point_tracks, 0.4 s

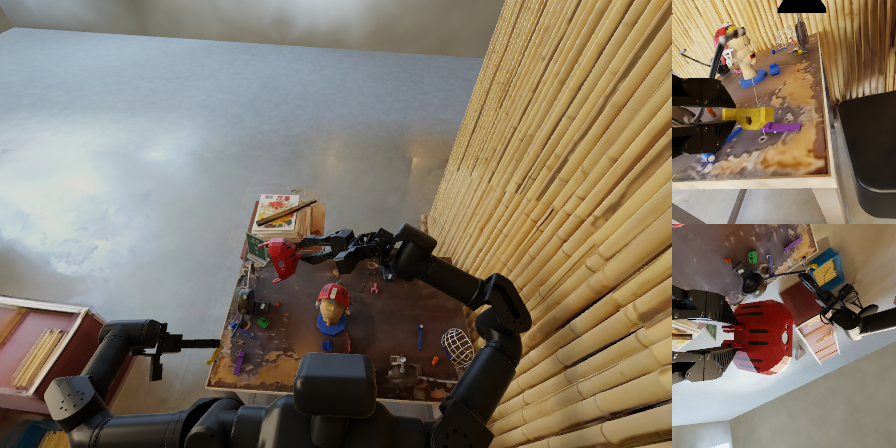R -102 83 977, -85 16 50, -31 -92 -24, 29. L -431 428 1149, 79 21 58, -61 35 71, 16. Camera 1261, 2 -66 -75
0: (336.1, 246.3, 0.916)
1: (305.2, 258.3, 0.982)
2: (299.8, 243.9, 0.971)
10: (179.7, 344.0, 1.080)
11: (213.9, 344.3, 1.162)
12: (217.3, 343.4, 1.136)

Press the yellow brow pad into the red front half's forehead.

0: (343.6, 253.9, 0.905)
1: (306.7, 260.7, 0.952)
2: (304.9, 254.7, 0.946)
10: (172.0, 340.1, 1.040)
11: (209.3, 339.0, 1.115)
12: (211.0, 338.7, 1.100)
